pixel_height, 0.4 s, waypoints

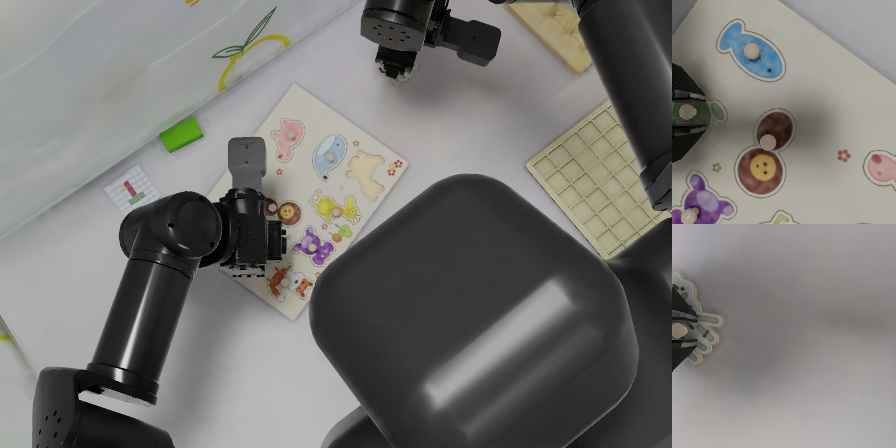R 91 1217 441, 0 100 0, -29 0 -96, 13. L -114 1212 152, 0 100 0, 100 0 2, 17. Camera 1236, 0 99 16, 100 0 0

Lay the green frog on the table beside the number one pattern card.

R396061022500500500515 L258250026500500500483
